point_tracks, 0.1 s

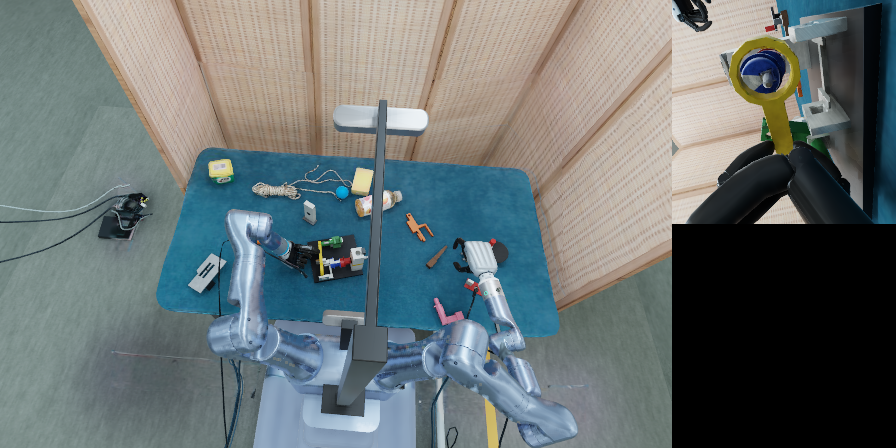R 374 100 1202, -69 8 72, 0 -99 11, 39, tips -33 97 115, -52 126 135, -52 87 95, -55 85 65, -70 83 53. L -59 100 1348, 94 -27 21, -13 29 95, 16, tips 19 102 111, 43 112 135, 38 76 82, 48 74 63, 62 70 51. Camera 1297, 2 -47 -88
0: (493.6, 255.2, 1.116)
1: (456.1, 265.6, 1.199)
2: (455.4, 246.8, 1.205)
3: (-0.033, 0.097, 0.115)
4: (-0.052, 0.126, 0.135)
5: (-0.052, 0.087, 0.095)
6: (-0.055, 0.085, 0.065)
7: (-0.070, 0.083, 0.053)
10: (285.9, 262.3, 1.323)
11: (318.6, 253.7, 1.366)
12: (319.5, 251.3, 1.331)
13: (0.019, 0.102, 0.111)
14: (0.043, 0.112, 0.135)
15: (0.038, 0.076, 0.082)
16: (0.048, 0.074, 0.063)
17: (0.062, 0.070, 0.051)

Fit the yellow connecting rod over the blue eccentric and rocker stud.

0: (493.6, 255.2, 1.116)
1: (456.2, 266.4, 1.198)
2: (455.4, 245.9, 1.206)
10: (286.5, 261.4, 1.324)
11: (319.6, 252.7, 1.357)
12: (320.0, 251.4, 1.338)
13: (0.019, 0.101, 0.111)
